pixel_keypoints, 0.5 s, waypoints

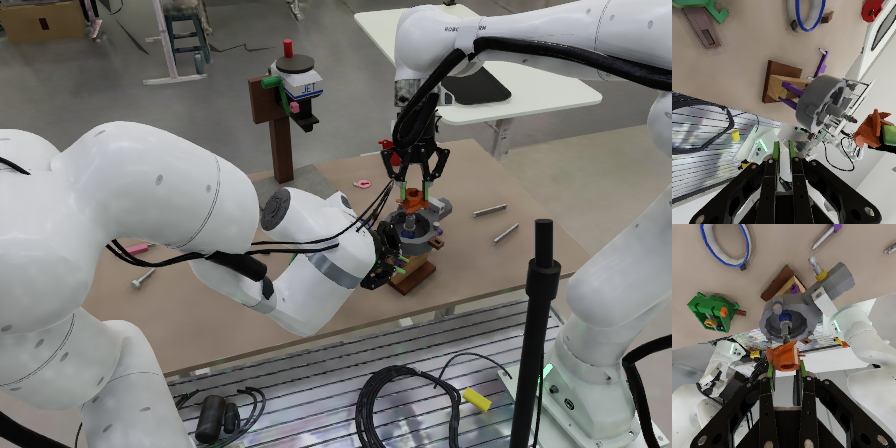R 156 -59 972, 0 98 20, 100 -1 1, 40. L 125 80 950, 63 29 72, 31 -94 10, 18. Camera 834, 0 -75 -66

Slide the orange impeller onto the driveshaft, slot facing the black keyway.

R579371506572461507582461506 L527537500566545500560576500
